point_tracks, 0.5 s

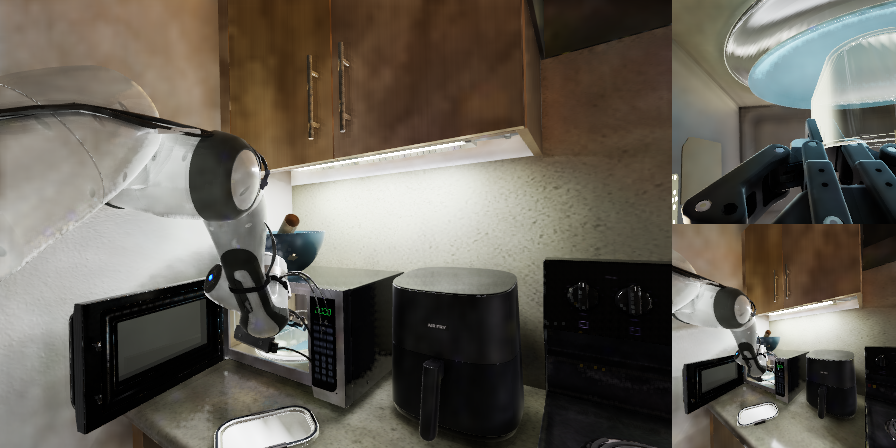R -99 298 951, 50 52 69, -79 -4 61, 10. Camera 425, -2 -100 0
0: (276.2, 312.3, 0.869)
1: (305.7, 327.4, 0.942)
2: (298.2, 325.0, 0.960)

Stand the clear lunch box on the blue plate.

0: (276.4, 312.6, 0.868)
1: (308.8, 328.5, 0.935)
2: (295.8, 324.2, 0.967)
